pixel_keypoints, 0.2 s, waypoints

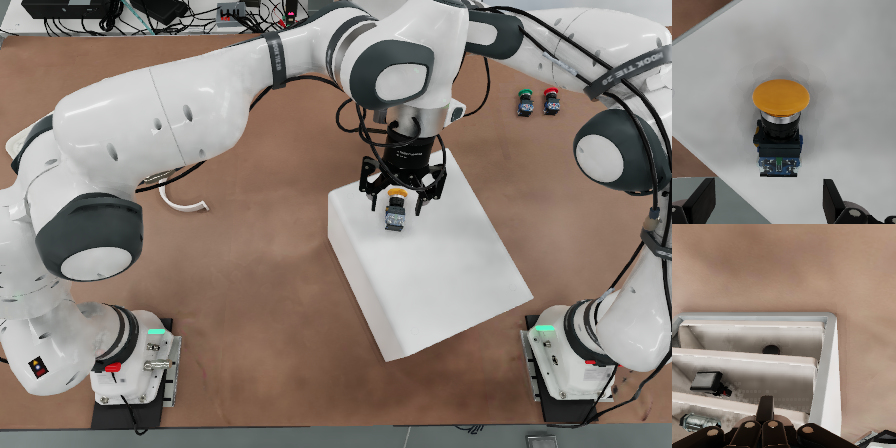R 193 -174 973, -11 89 43, 94 -5 33, 0. L 109 -27 735, -6 73 69, 99 10 -3, 78. Camera 1024, -1 -36 -93

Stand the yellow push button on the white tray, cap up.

R589319500 L570405527586487525533478527
